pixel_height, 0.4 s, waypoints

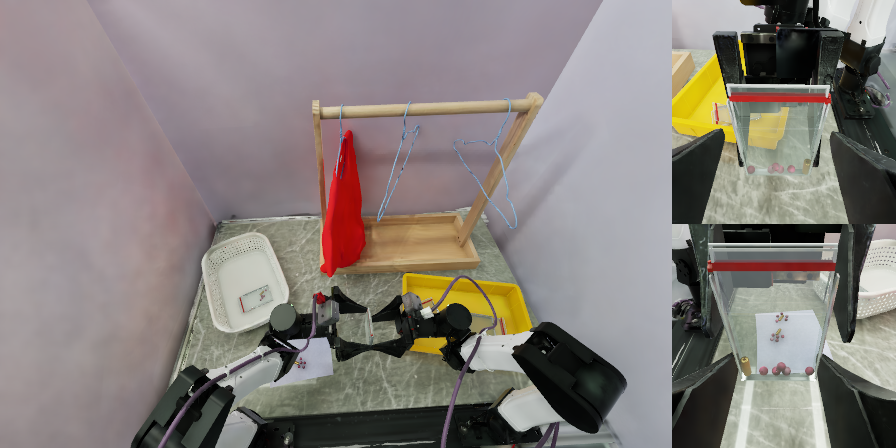R 68 708 251, -99 -9 -5, -5 2 100, 66. L 51 675 252, 100 -8 4, 4 -3 -100, 86. Camera 893, -2 75 66, 100 3 0

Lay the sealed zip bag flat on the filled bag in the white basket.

R372333185500500500488 L366327218500500500468
